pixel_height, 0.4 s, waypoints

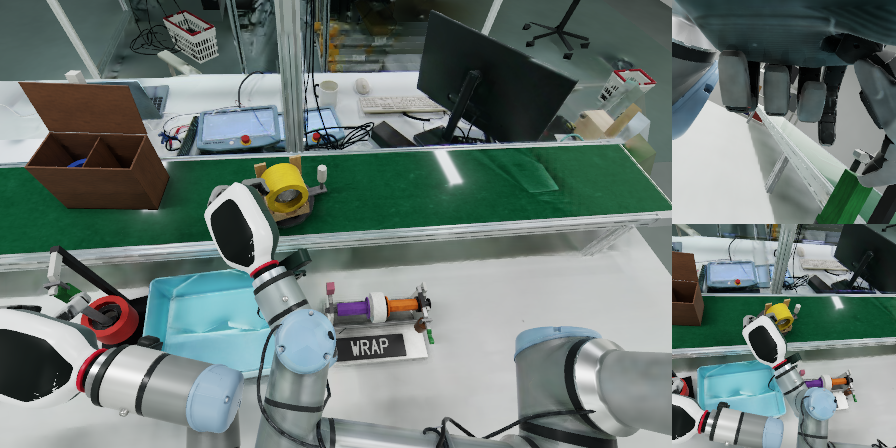R -166 562 421, -18 64 74, -23 -76 60, 39, tips 30 85 193, 32 139 196, 32 113 125, 3 132 142, -23 143 118. L -440 551 186, -37 50 78, -91 -4 -40, 40, tips -21 90 196, -24 144 201, -19 114 125, -3 124 104, 16 127 84. Camera 818, 5 83 56, 100 -6 0

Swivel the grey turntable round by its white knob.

R243207268501500500507t500500500m500500500 L054308268500500500507t500500500i500500500
